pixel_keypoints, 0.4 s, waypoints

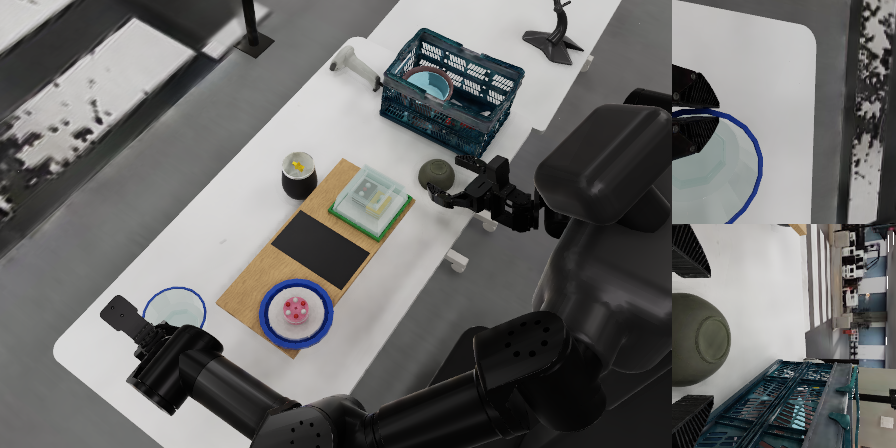R 257 -133 1578, -68 -44 58, 70 -61 36, 101. L -369 230 1265, -39 4 92, 62 -73 29, 8. Camera 1332, 0 -51 -86

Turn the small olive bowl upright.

R634449514586434519607407509 L326683500322664499314676501
